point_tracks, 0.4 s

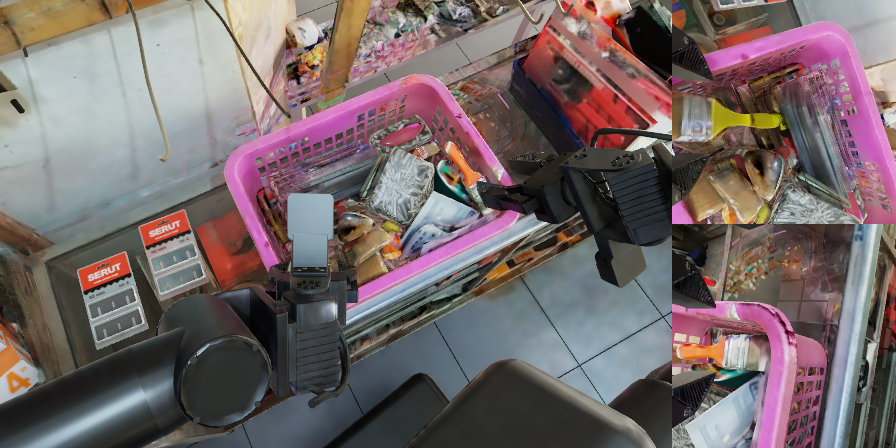R 247 -71 737, -28 -19 94, -82 56 -14, 57. L -32 66 694, -3 -15 99, 100 1 3, 66. Camera 840, 0 -37 -93
0: (554.3, 186.8, 0.624)
1: (518.0, 164.0, 0.742)
2: (478.8, 191.4, 0.732)
10: (312.0, 294.6, 0.575)
11: (343.5, 270.5, 0.695)
12: (283.5, 270.1, 0.692)

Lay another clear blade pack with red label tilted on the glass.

0: (545.2, 190.8, 0.637)
1: (510.5, 168.3, 0.755)
2: (472.5, 195.1, 0.745)
10: (312.5, 293.5, 0.585)
11: (343.7, 270.1, 0.705)
12: (284.3, 269.8, 0.702)
